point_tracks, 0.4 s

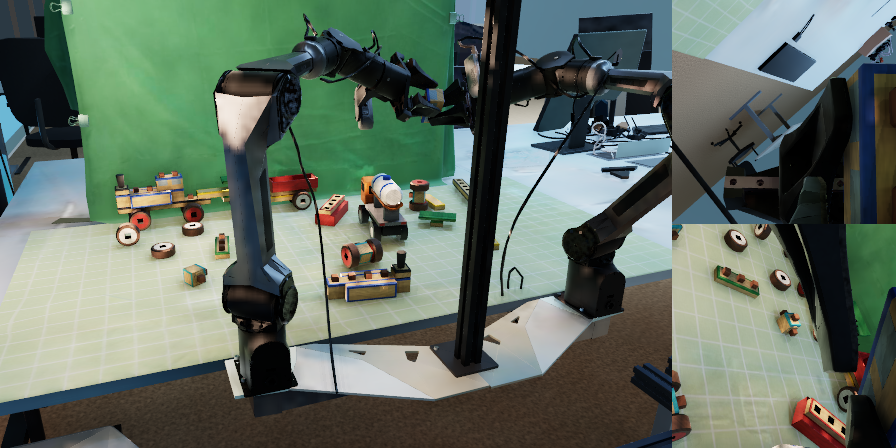R 193 -218 1049, -89 22 39, -2 -89 46, 31. L 174 -235 1020, 84 23 49, -3 -89 46, 53. Camera 499, 0 -93 -36
0: (499.1, 91.2, 1.002)
1: (437.6, 121.6, 1.037)
2: (434.9, 100.7, 1.061)
10: (377.6, 75.2, 0.961)
11: (427.0, 83.7, 1.037)
12: (431.1, 114.1, 1.003)

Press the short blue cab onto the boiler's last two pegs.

0: (499.0, 91.1, 1.002)
1: (437.2, 119.0, 1.040)
2: (435.2, 103.3, 1.058)
10: (378.9, 76.1, 0.962)
11: (428.1, 84.7, 1.037)
12: (432.2, 115.2, 1.003)
